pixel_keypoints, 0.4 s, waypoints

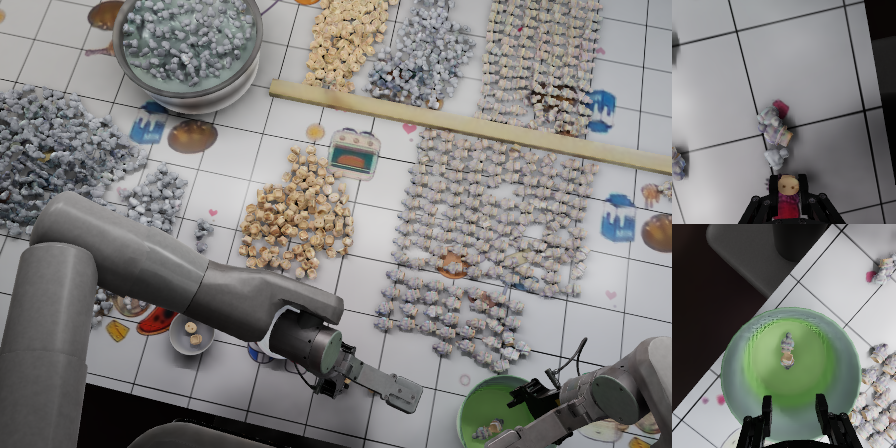R 279 283 918, -23 42 88, -50 -82 27, 42. L 16 256 1055, 23 40 89, -40 87 -29, 19. Camera 1104, 0 -31 -95

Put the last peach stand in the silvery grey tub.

R734767499701814501678761499 L467688460484722466490702462
